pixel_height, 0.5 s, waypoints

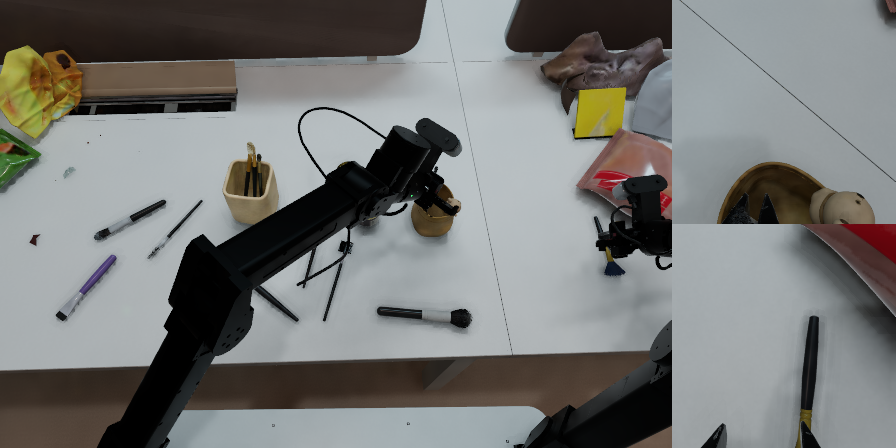R 492 790 376, -18 87 46, 98 11 18, 32. L 170 734 457, 61 65 46, 68 -13 -72, 7. Camera 849, 0 89 45, 100 0 0

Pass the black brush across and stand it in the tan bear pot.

R621236058502514489501 L434184111499501499496
